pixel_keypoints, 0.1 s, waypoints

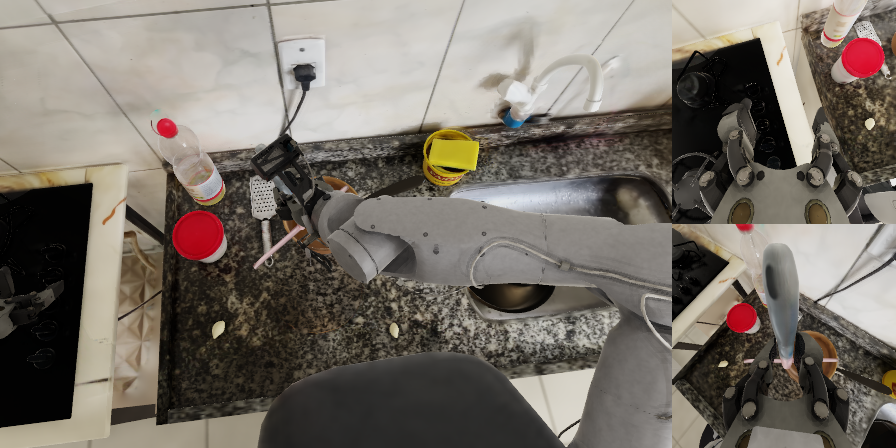R -91 -64 711, -58 -34 74, 73 -63 28, 25. L -526 103 709, 10 -47 88, 99 13 -5, 78. Camera 908, 0 -37 -93

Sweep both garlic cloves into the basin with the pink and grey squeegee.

R474498487430475490438463481 L145657499230593499174581501
